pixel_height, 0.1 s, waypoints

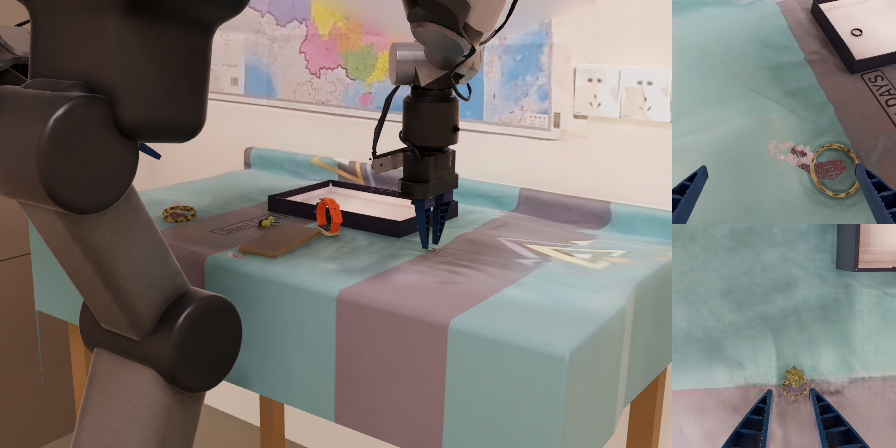R 153 376 1296, 0 100 0, 63 0 78, 25. L -358 274 1533, 65 58 49, 59 2 -81, 101. Camera 398, 0 26 97, 100 0 0

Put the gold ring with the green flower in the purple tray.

R431244012500495500501
